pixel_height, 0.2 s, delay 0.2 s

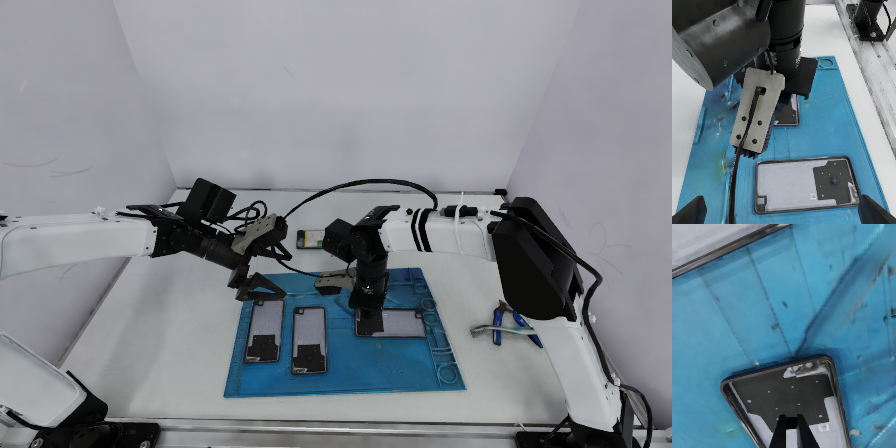R 77 620 422, 3 100 -2, 30 1 96, 7. L -97 488 419, 85 53 -2, -1 -2 -100, 92. Camera 656, 1 65 76, 100 -1 0

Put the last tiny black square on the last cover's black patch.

R368316026502502503496 L283274168500500500501
